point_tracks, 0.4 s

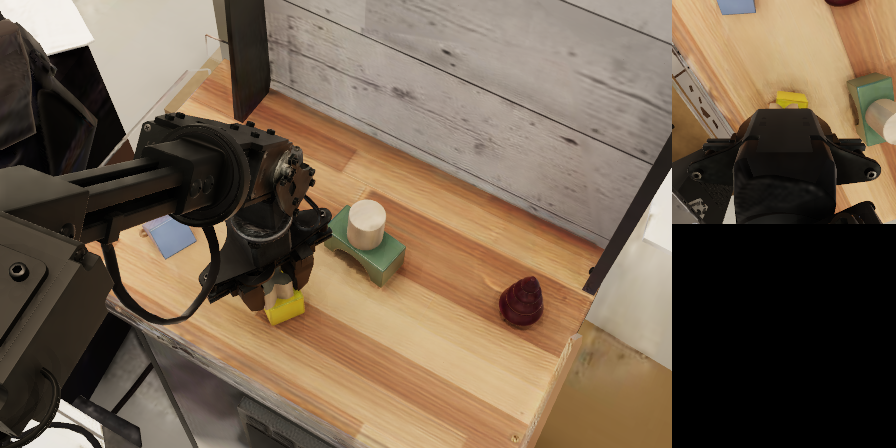R -47 42 617, 0 49 87, 85 -46 26, 24. Camera 603, 0 -51 -86
0: (259.0, 195.8, 0.513)
1: (245.9, 296.0, 0.611)
2: (298.1, 267.0, 0.623)

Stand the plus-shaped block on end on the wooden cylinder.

0: (261.2, 182.4, 0.503)
1: (253.9, 281.2, 0.604)
2: (296.4, 257.9, 0.612)
